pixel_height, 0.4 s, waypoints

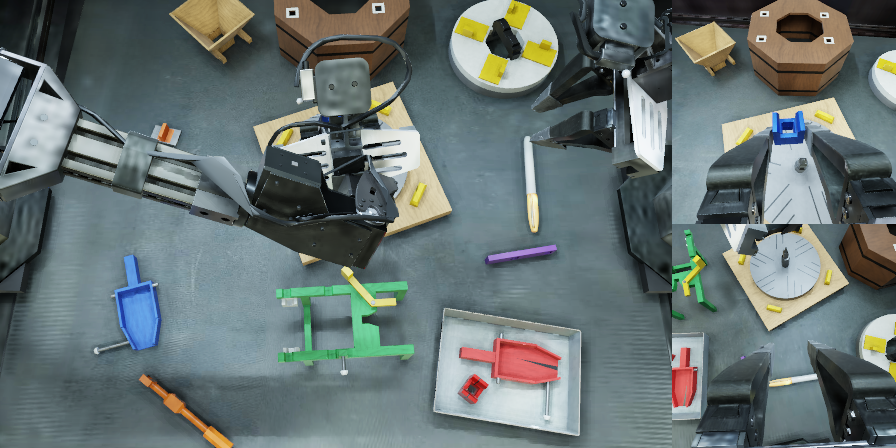R 203 515 287, -65 76 10, 15 0 99, 29. L -4 588 330, -10 53 84, 99 -2 13, 27. Camera 722, 0 94 33, 100 0 0

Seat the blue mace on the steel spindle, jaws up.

R538117210500500501501 L353134126511503502473
